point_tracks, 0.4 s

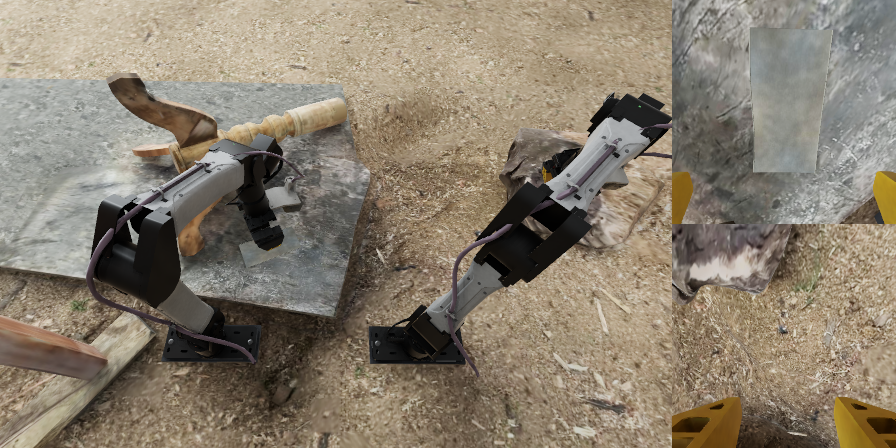R 461 -68 745, 9 33 94, 11 94 -34, 47. L -171 3 839, 1 49 87, 45 78 -44, 94. Camera 838, 0 -49 -87
0: (587.8, 164.2, 0.632)
1: (550.1, 177.8, 0.756)
2: (560.1, 206.4, 0.734)
10: (252.7, 197.0, 0.734)
11: (272.7, 244.5, 0.814)
12: (255.4, 207.1, 0.864)

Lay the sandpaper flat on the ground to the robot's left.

0: (636.7, 203.3, 0.647)
1: (602.4, 217.5, 0.767)
2: (592.3, 241.6, 0.746)
10: (255.8, 205.9, 0.758)
11: (272.6, 252.4, 0.835)
12: (257.9, 214.8, 0.887)
